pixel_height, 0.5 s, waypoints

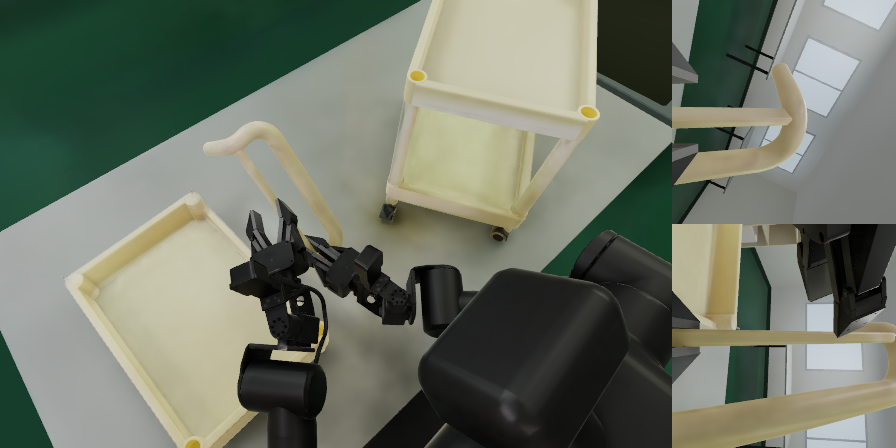R -58 765 397, -80 3 60, 60 -1 80, 13. L -118 645 402, -25 -9 96, 88 -43 19, 46. Camera 980, 0 86 51, 100 0 0

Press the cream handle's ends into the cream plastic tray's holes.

R307247215500500500487 L270196329501501501501
